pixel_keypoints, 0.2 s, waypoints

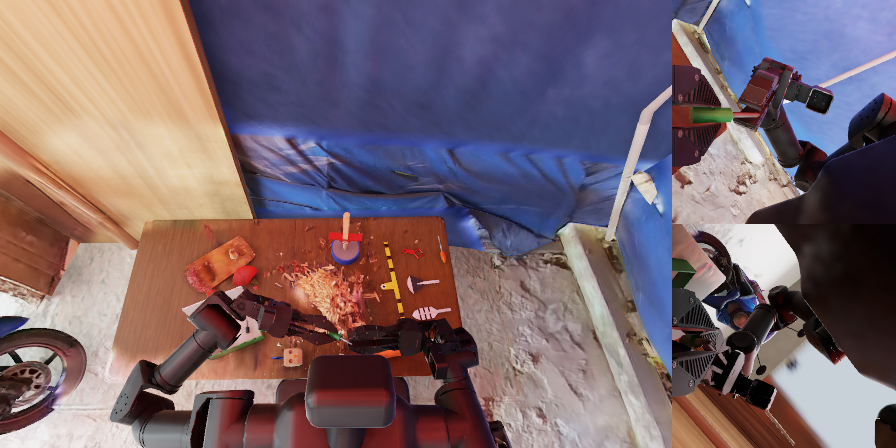R 44 304 901, -99 5 -9, -1 -93 -37, 20. L -10 293 926, 94 31 15, -31 95 -4, 15. Camera 1268, -1 -44 -90

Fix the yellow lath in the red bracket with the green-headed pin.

R572662504528681516527659510 L453645500495668500497658499
